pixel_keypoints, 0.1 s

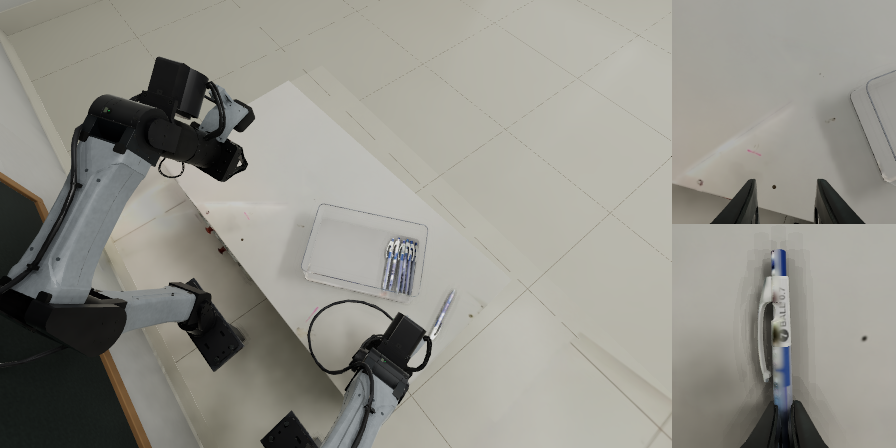R 101 296 734, 16 29 94, 71 64 -31, 7. L -191 -120 651, 28 1 96, 83 50 -25, 29. Camera 809, 0 -44 -90

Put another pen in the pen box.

R551696402549682417556694419 L358385500411416499390397501
